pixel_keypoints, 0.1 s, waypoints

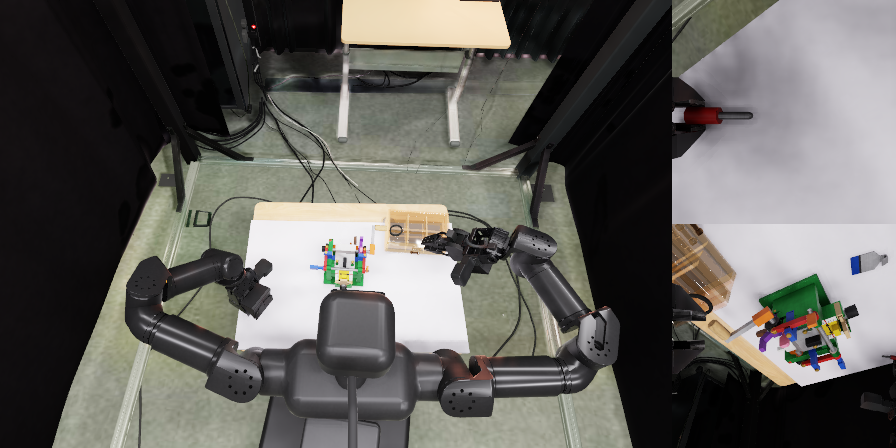R 285 62 1165, -70 0 71, -53 -67 -52, 13. L -310 304 1326, -9 56 82, 84 48 -24, 12. Camera 1337, 1 -46 -89

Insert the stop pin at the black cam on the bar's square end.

R627532500593534498590527502 L408606488414629491410624489
